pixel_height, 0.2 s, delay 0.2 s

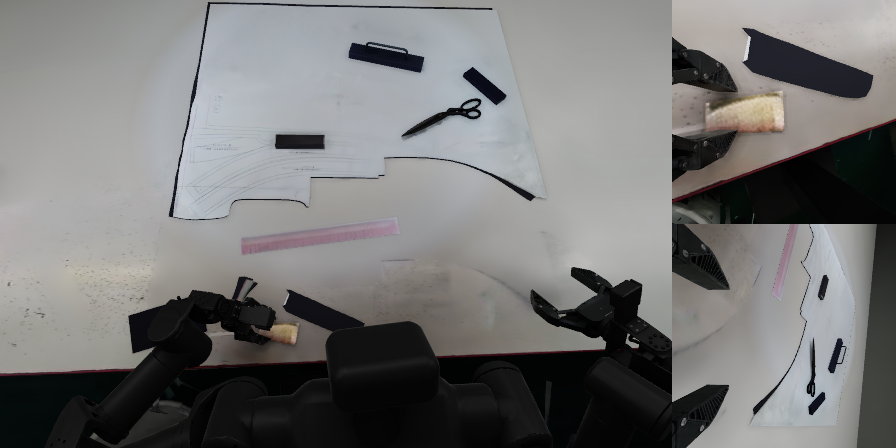R 467 914 236, -38 57 73, 89 2 46, 108. L -190 1128 154, 40 91 -8, -21 0 -98, 50. Camera 1141, -1 93 37, 100 1 0

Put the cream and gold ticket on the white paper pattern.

L265323037500497501485
